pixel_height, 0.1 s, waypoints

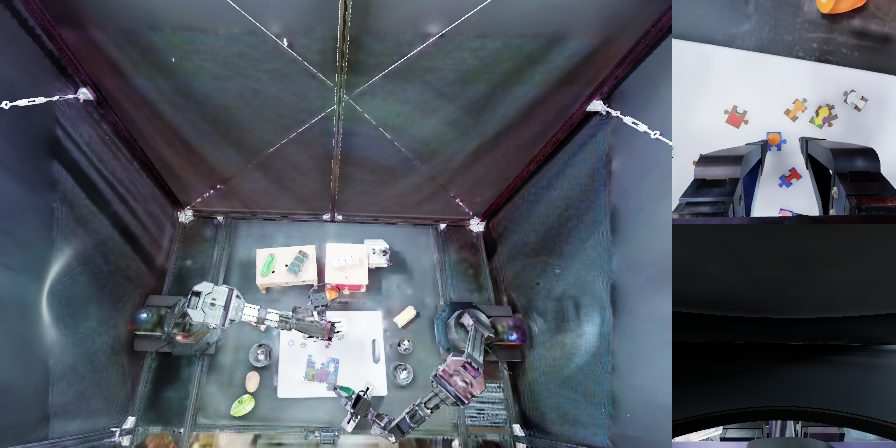R 43 1232 16, -77 34 54, -57 1 -82, 0. L 2 1215 190, 1 99 15, 98 -4 18, 25. Camera 1252, 3 90 44, 100 -4 0

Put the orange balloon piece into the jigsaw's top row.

R336388016499501499500 L323332029500501502499
